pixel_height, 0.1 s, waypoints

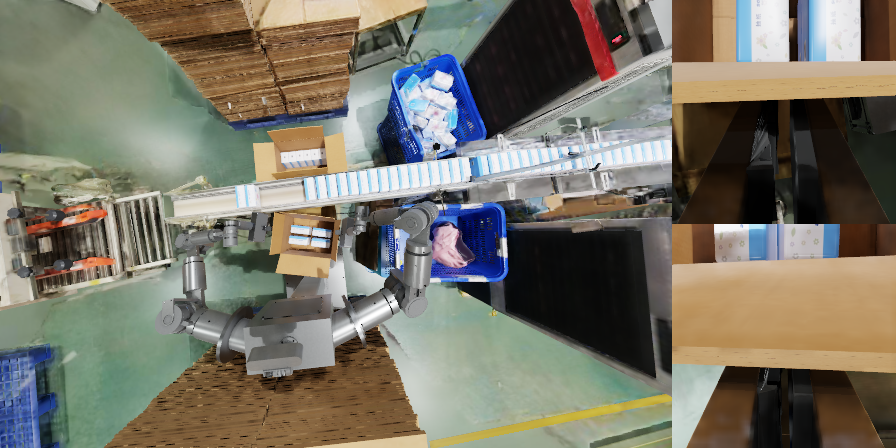R 23 1210 -15, -32 94 -10, 12 15 98, 2. L -389 1210 19, 41 91 -8, -12 -3 -99, 4. Camera 1592, 0 100 4, 100 0 0

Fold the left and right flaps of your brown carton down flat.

R335235376499500501501 L278229377499499498499
